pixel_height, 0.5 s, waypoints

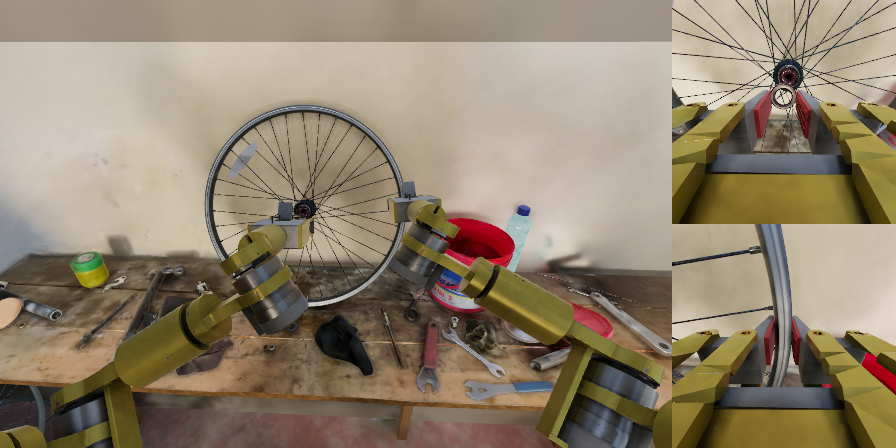R 169 373 729, 5 37 93, 99 -11 -1, 16. L -93 376 626, 5 41 91, 100 -1 -4, 28. Base. Camera 641, 0 52 86, 100 0 0

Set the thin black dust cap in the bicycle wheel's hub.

R402202268500500500494 L298218279505500501495 B499500500
